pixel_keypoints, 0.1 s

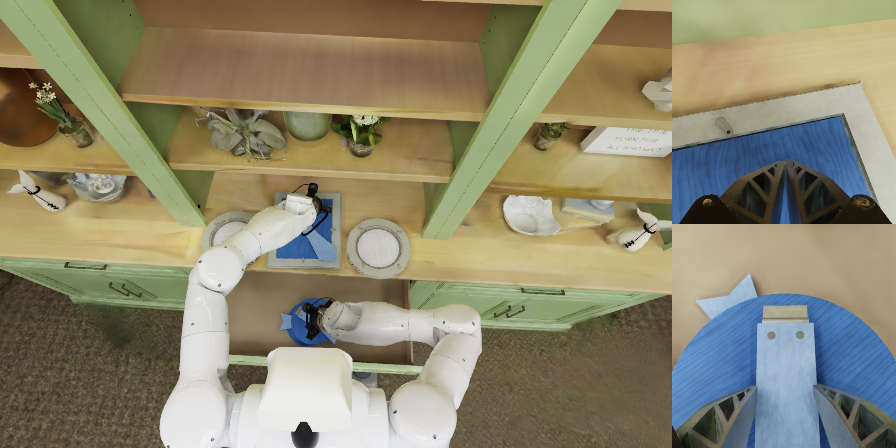R -81 348 1242, -36 22 90, 52 -76 39, 39. L -73 -73 1288, 13 -14 98, 97 21 -10, 0. Camera 1353, 1 -46 -89

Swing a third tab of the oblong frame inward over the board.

R489644500475651502481635498 L470470513479465511474464511
